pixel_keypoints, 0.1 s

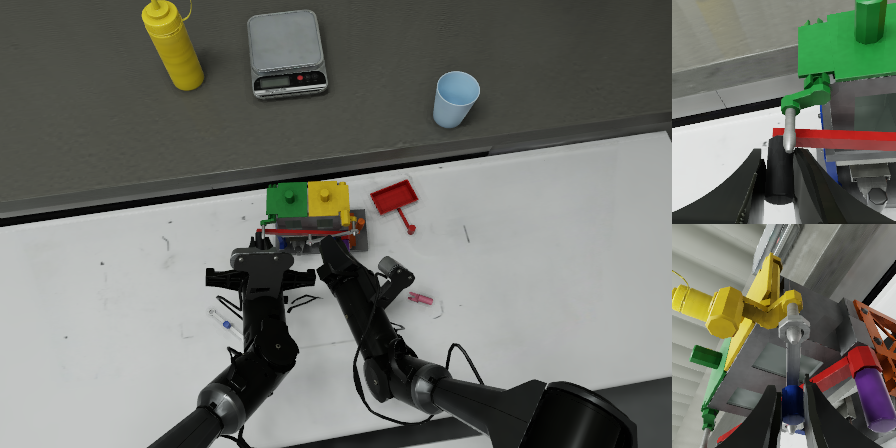R -7 35 709, -38 -77 51, 47 32 82, 10. L -122 37 701, -18 -62 77, 97 3 25, 13. Camera 794, 0 -38 -92

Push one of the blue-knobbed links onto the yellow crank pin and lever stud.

R525624502492527508498532496 L428618500431534498418534502
